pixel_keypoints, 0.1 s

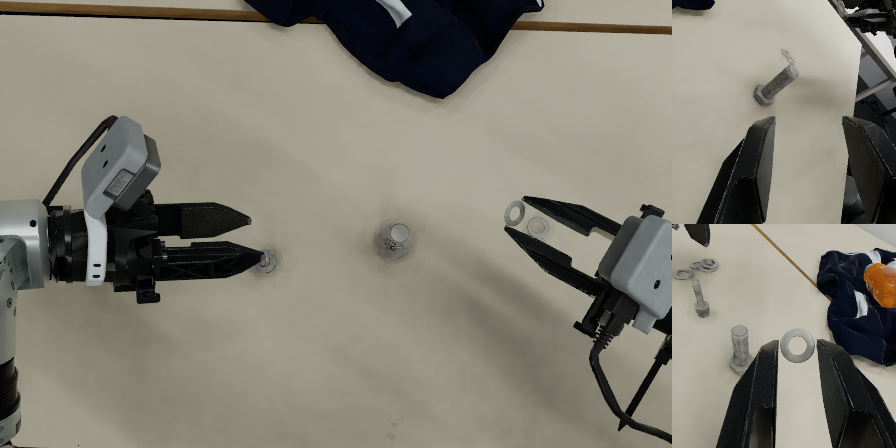R 140 -2 557, -82 -47 32, 50 -86 2, 18. L -71 11 569, 94 -4 33, 29 58 -76, 35. Camera 683, 0 -13 -99

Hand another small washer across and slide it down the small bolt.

R819626496651523459664485455 L247518511421538462416478481
